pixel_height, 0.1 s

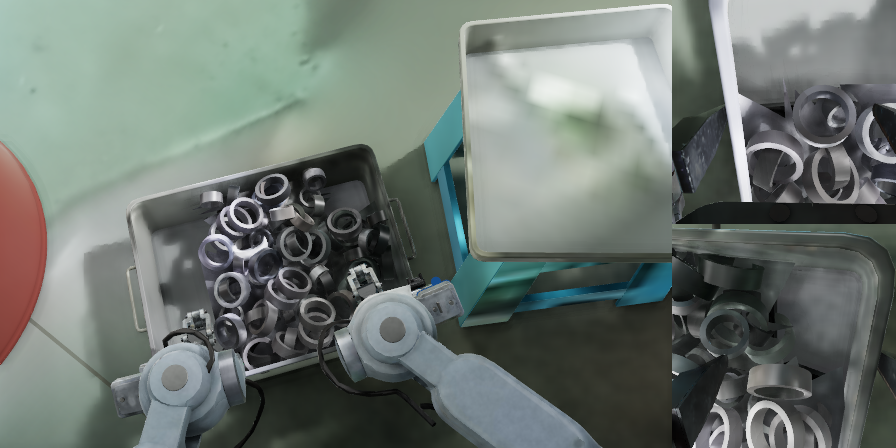R 52 1090 287, -3 94 34, 38 33 -86, 93. L -174 1090 221, -6 95 31, -25 -32 91, 90. Camera 1195, 0 93 36, 100 0 0

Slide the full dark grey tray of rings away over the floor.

R371287120507500502497 L204330121508500503510
